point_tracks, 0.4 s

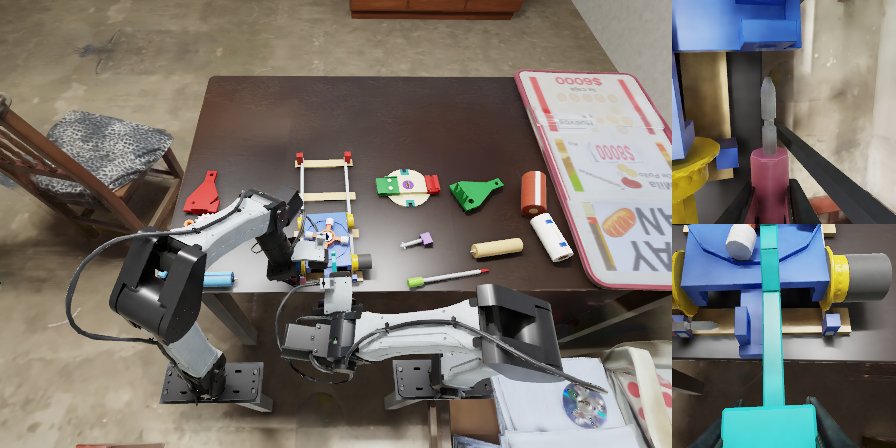R 1 171 775, -3 -27 96, 100 -7 1, 30. L -95 130 825, 26 68 68, 5 70 -72, 15. Camera 843, 2 -51 -86
0: (338.6, 332.2, 0.660)
1: (325.4, 302.1, 0.775)
2: (347.9, 300.5, 0.776)
10: (276.5, 246.7, 0.744)
11: (295.4, 285.5, 0.813)
12: (295.9, 273.3, 0.838)

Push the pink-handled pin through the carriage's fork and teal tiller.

0: (335.8, 332.8, 0.659)
1: (328.0, 303.5, 0.774)
2: (337.1, 302.8, 0.775)
10: (276.6, 246.6, 0.744)
11: (295.6, 282.7, 0.819)
12: (295.9, 275.8, 0.833)
